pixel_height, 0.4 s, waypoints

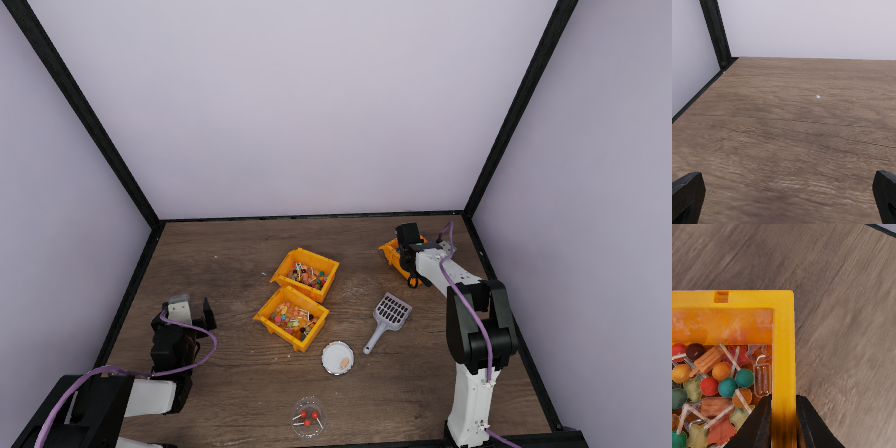R 299 803 531, 53 76 37, 56 1 -83, 10. L -383 775 395, -26 23 94, 97 5 25, 87. Camera 873, 1 75 66, 100 -1 0

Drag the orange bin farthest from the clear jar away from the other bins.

R449297077498545499490 L188306097500500500501
